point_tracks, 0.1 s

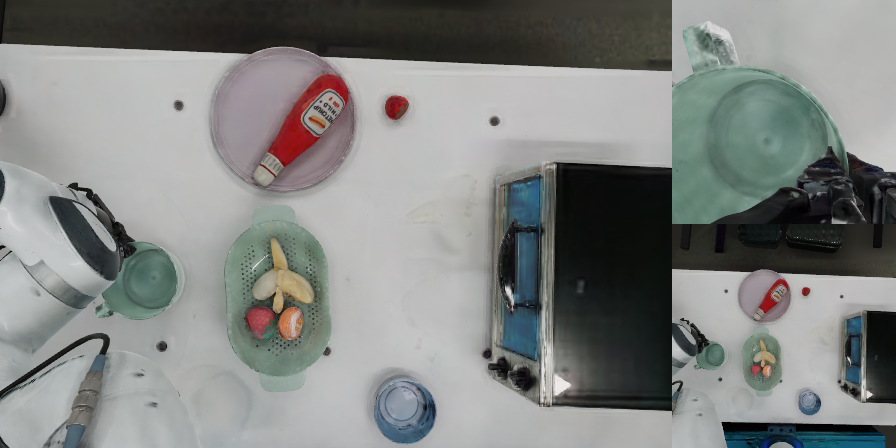R -344 37 940, 2 16 99, -36 -92 16, 5. Camera 1058, 3 -4 -100
0: (98.9, 235.7, 0.821)
1: (132.3, 252.9, 0.938)
2: (127.9, 239.3, 0.942)

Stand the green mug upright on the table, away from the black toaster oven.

0: (100.1, 235.3, 0.828)
1: (132.7, 251.0, 0.945)
2: (129.0, 239.7, 0.948)
